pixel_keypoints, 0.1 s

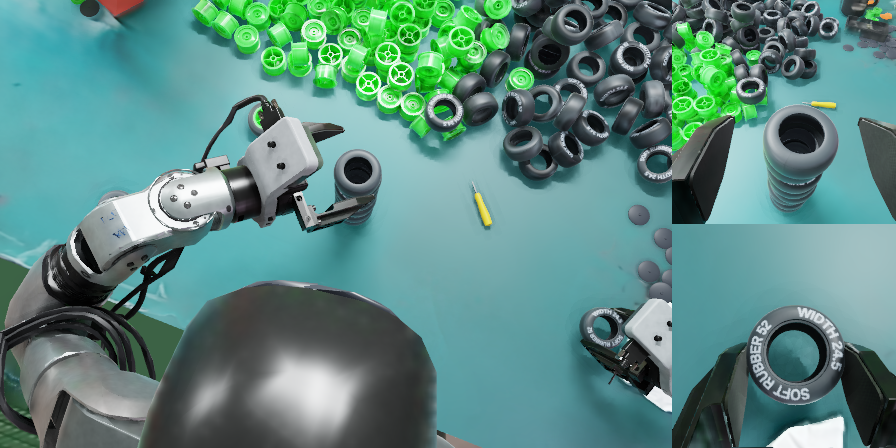R 323 128 674, -44 -27 86, 72 -67 16, 46. L 13 -57 559, 86 -26 43, 37 90 -21, 72. Camera 722, 0 -21 -98

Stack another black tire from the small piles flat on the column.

R873714445759674450785618449 L383450438522473442484340446
